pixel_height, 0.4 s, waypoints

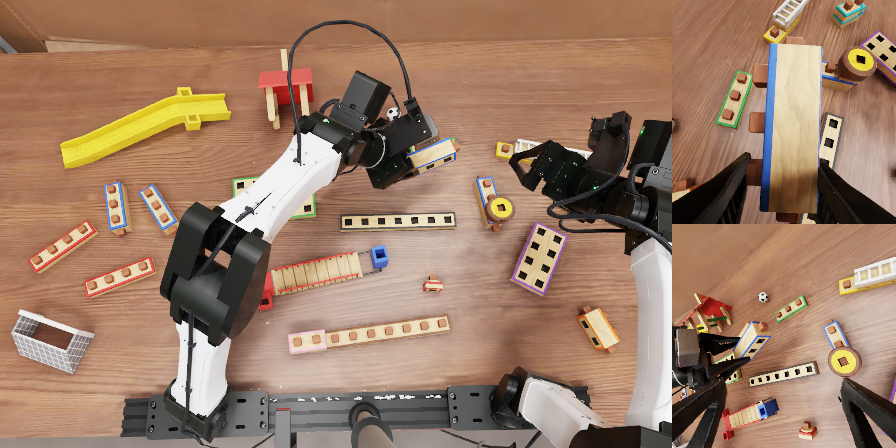R 292 634 307, -35 72 61, 81 55 -19, 79. L 122 744 382, 66 73 16, 31 -7 -95, 43. Camera 872, -1 94 34, 100 1 0

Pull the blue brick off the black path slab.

R504132283510479539499 L440132233492488454457
